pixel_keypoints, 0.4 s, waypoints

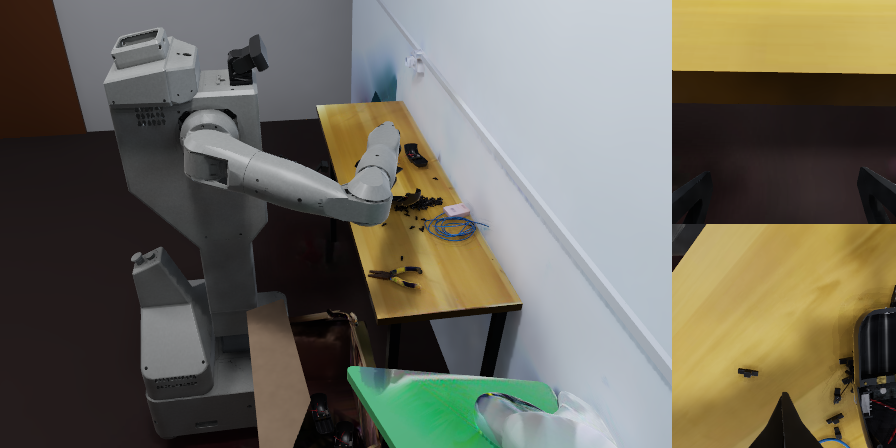R 156 -92 1918, -1 83 56, 60 -45 66, 0. L -30 -104 2180, 77 45 45, 16 55 -82, 89. Camera 1090, 0 -83 -56

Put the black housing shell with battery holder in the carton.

R553403509548456503554449510
